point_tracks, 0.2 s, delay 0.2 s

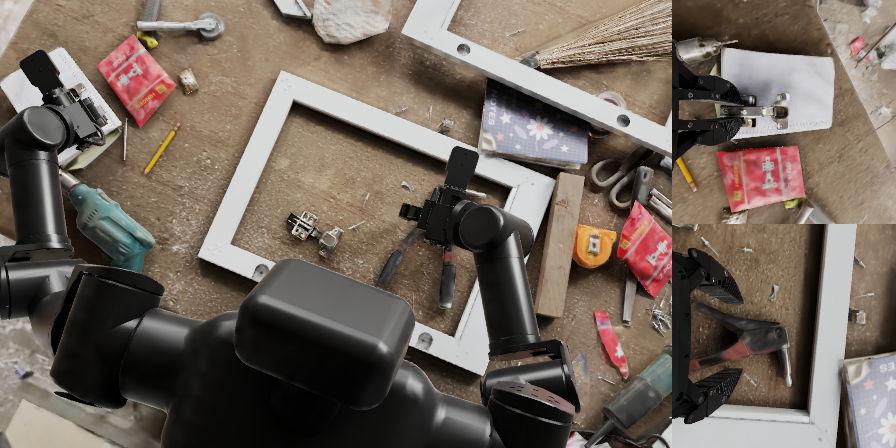R 195 -3 1529, 5 3 100, 95 30 -6, 94. L -477 -193 1517, -16 -9 98, 84 -54 9, 17. Camera 1525, 0 -17 -99
0: (440.9, 220.4, 1.410)
1: (407.8, 213.7, 1.533)
2: (463.9, 231.6, 1.526)
10: (79.9, 122.0, 1.399)
11: (97.9, 119.2, 1.518)
12: (81.4, 129.3, 1.515)

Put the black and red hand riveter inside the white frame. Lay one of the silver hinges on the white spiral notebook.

0: (440.7, 220.5, 1.410)
1: (407.5, 213.8, 1.533)
2: (463.9, 231.7, 1.527)
10: (80.2, 122.0, 1.410)
11: (101.2, 116.9, 1.530)
12: (77.3, 131.8, 1.525)
